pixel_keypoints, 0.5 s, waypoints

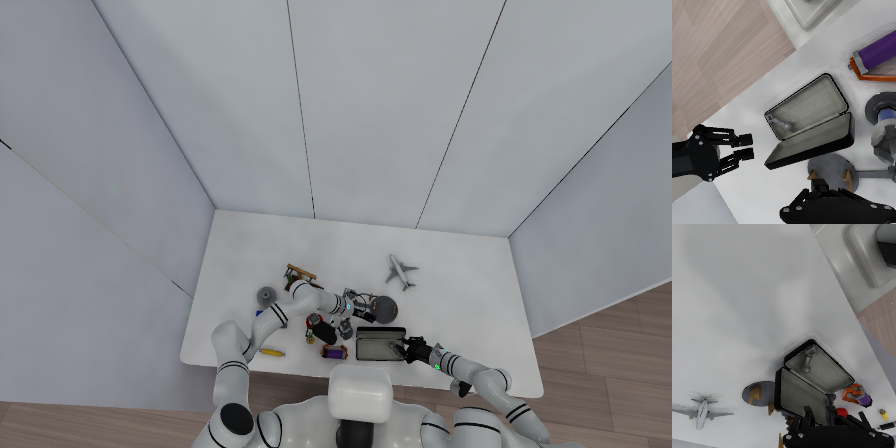R 209 379 1195, -53 -1 85, -67 61 -42, 22. L 120 302 1228, 62 36 70, -67 -21 71, 0. Camera 1349, -1 -46 -89

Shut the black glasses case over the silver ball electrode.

R588701510572679517561696516 L516631526537639521541643520
